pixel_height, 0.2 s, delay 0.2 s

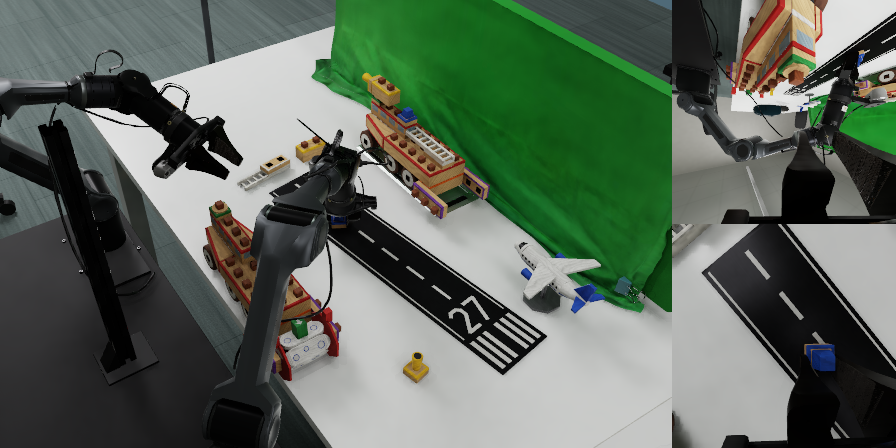R 6 974 1086, -1 94 33, 100 0 5, 31. L -191 778 1015, 81 43 -41, 46 0 89, 37. Camera 994, 0 67 74, 100 0 0

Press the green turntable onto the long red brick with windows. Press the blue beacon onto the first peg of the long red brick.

R337214041500500500469 L231159217500491499499
